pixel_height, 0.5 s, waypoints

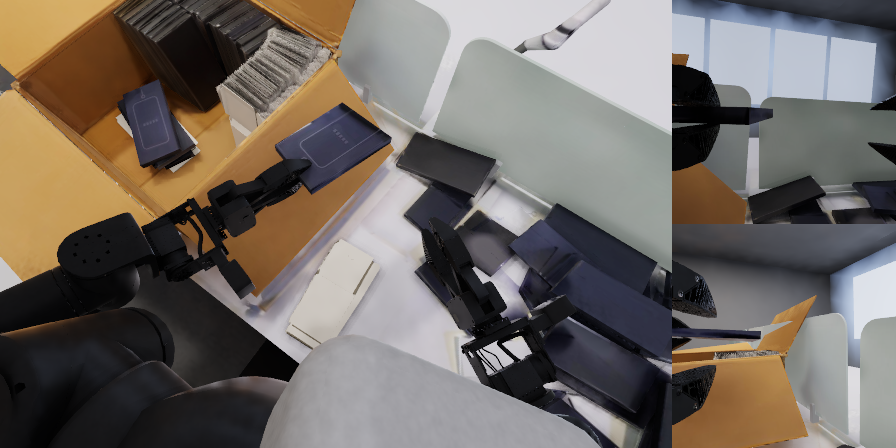R 153 611 208, -42 2 91, -1 100 -3, 48. L -52 600 312, 82 8 57, -4 100 -8, 14. Camera 900, 0 94 33, 100 0 0

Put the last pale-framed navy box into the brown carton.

R439246290500500501501 L229130320488448500494
